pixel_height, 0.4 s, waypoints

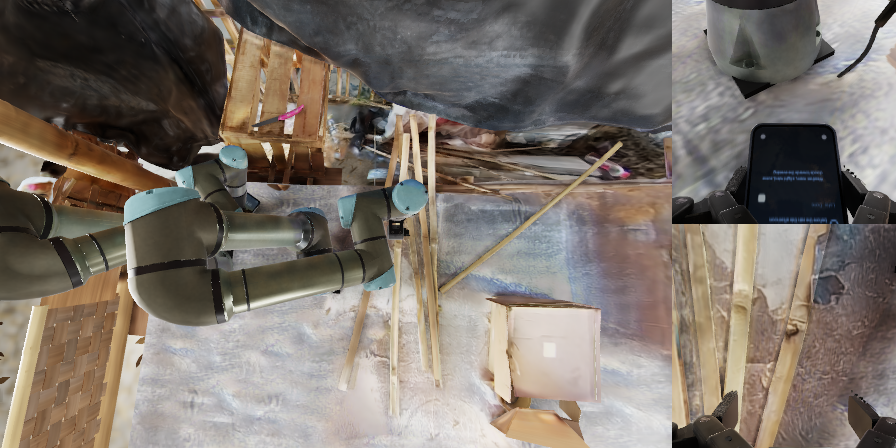R 139 859 163, -2 100 5, -100 -2 0, 88. L -412 961 171, -31 84 -45, -81 2 58, 76. Camera 984, -3 99 16, 100 3 0

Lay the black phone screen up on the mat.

R389223110495510498500 L237221002499499501460
